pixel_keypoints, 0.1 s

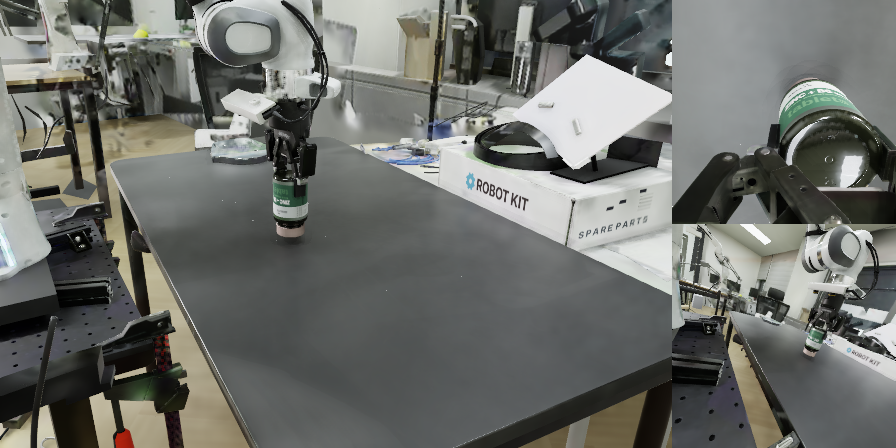R -84 -67 1046, -2 92 39, -57 -33 75, 63. Camera 435, 0 -93 -38

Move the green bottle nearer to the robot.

R451352509458452522448443493
